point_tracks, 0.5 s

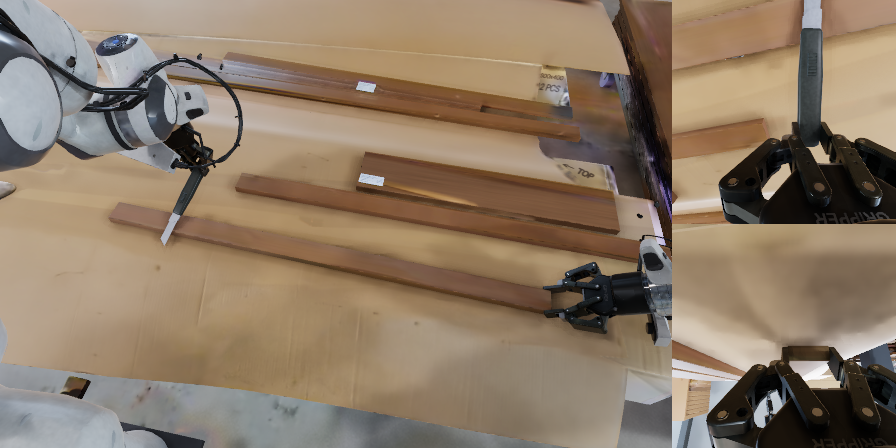R 426 155 857, -74 22 64, -24 80 -55, 49. L -314 -127 982, 11 47 88, -90 -32 28, 28. Camera 812, -1 -58 -82
0: (619.8, 294.9, 0.781)
1: (549.4, 286.6, 0.876)
2: (550.6, 317.6, 0.838)
10: (175.7, 134.1, 0.877)
11: (190.1, 165.5, 0.988)
12: (207.0, 171.5, 0.975)

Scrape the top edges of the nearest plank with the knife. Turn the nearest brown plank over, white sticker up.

0: (618.2, 296.1, 0.783)
1: (548.4, 296.4, 0.867)
2: (548.9, 309.3, 0.851)
10: (210.1, 142.1, 0.857)
11: (229.5, 173.7, 0.965)
12: (237.0, 175.6, 0.959)
